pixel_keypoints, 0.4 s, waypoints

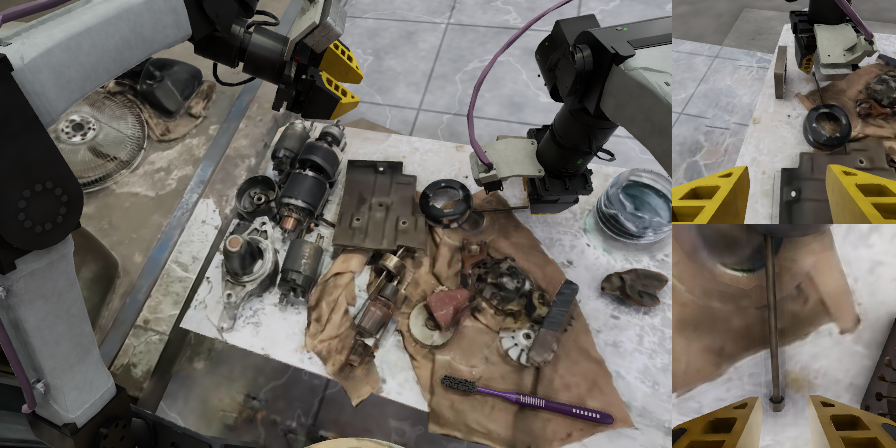R 273 -41 587, 6 44 90, 0 -90 44, 23. L 19 -171 538, 93 28 25, -13 86 -49, 39. Camera 561, -16 -49 -86

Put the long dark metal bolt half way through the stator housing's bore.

R731391526695487521689451518 L425245503513327502518273506
